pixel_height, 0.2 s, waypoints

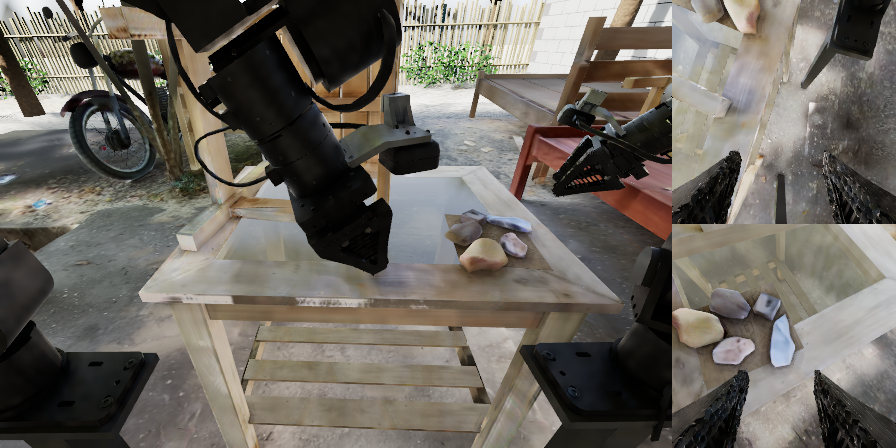R 368 202 452, -54 77 35, 53 -1 84, 55. L 26 177 253, 47 88 12, 24 0 -97, 69. Camera 304, -1 52 85, 100 1 0

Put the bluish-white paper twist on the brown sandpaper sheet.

R568181107500501499501 L363242127500500500501
